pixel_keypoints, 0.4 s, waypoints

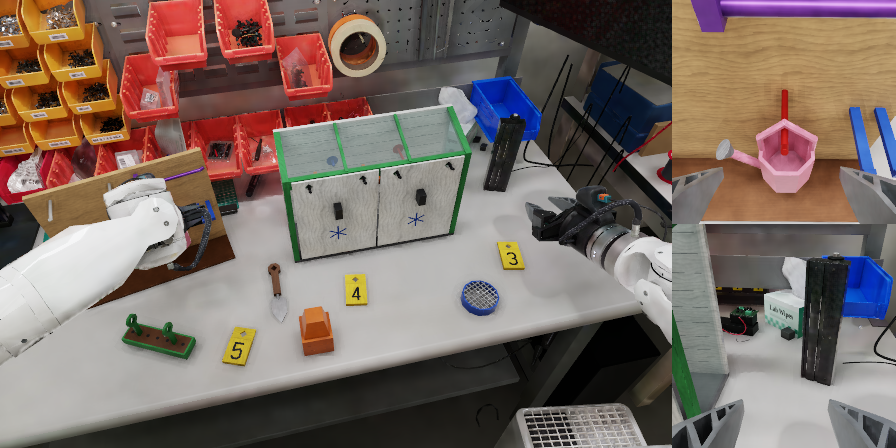R 385 -32 867, -25 -43 87, 96 -22 17, 46. L -311 4 861, -25 0 97, 92 -32 24, 62. Camera 774, -3 -69 -73

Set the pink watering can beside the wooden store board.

R750517500690480501718470500 L332499566357492556318511558
